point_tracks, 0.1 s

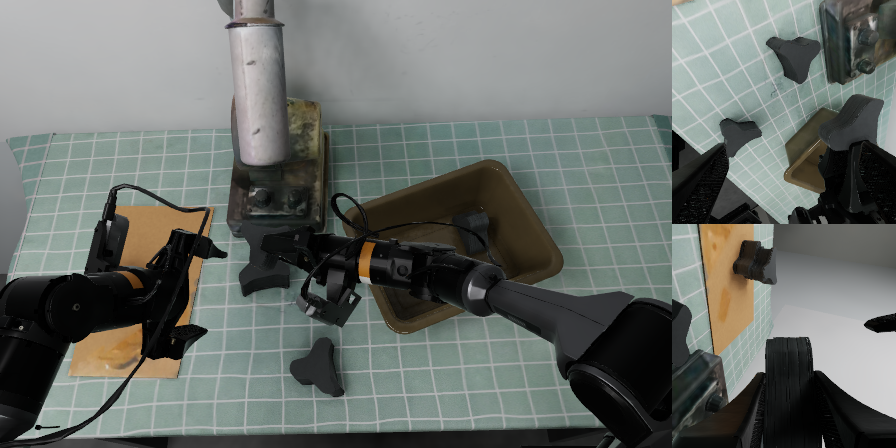R -81 34 722, -91 -12 40, -34 -33 -88, 33. L -164 84 659, 36 8 93, 25 -97 -2, 93. Camera 853, -3 -45 -89
0: (358.3, 261.7, 0.674)
1: (285.3, 254.0, 0.745)
2: (268.4, 242.9, 0.698)
10: (136.0, 295.9, 0.547)
11: (215.8, 247.6, 0.658)
12: (193.5, 334.9, 0.660)

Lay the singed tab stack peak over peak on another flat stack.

0: (356.9, 288.1, 0.675)
1: (281.2, 271.7, 0.738)
2: (267.5, 263.9, 0.694)
10: (162.1, 289.8, 0.549)
11: (237.1, 241.8, 0.660)
12: (215.0, 329.9, 0.662)
